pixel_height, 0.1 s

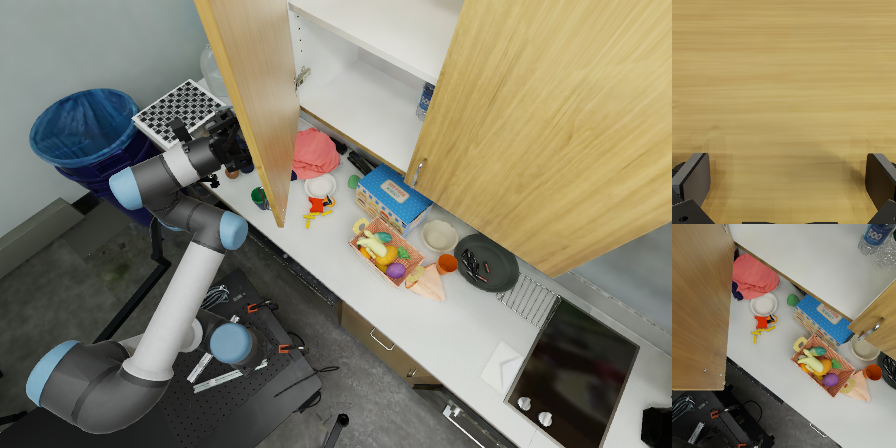R -167 514 491, 84 0 54, 0 -100 0, 85. Camera 1272, 0 89 46, 100 0 0

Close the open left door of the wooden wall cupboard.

R270131755499500500500
